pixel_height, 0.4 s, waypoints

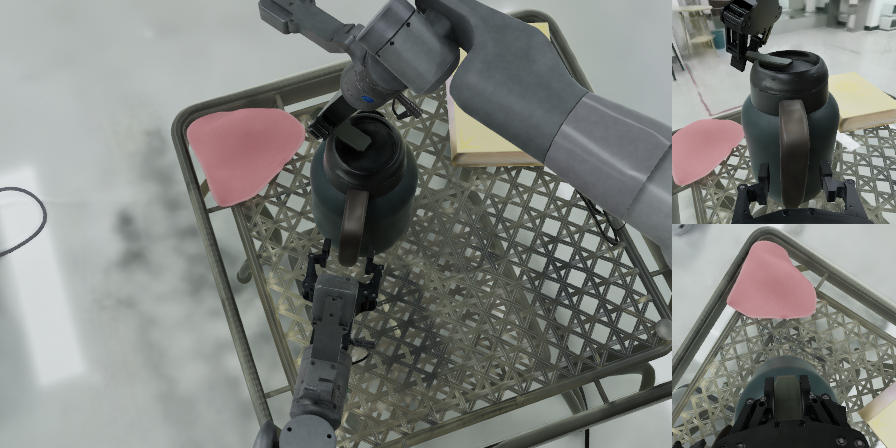R -13 902 538, -33 91 24, 58 -1 81, 24. L 14 968 383, 17 21 96, 98 -1 -17, 47. Camera 1122, 0 92 40, 100 0 0

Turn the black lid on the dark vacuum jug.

R325118220500500500476 L349248152500500501499
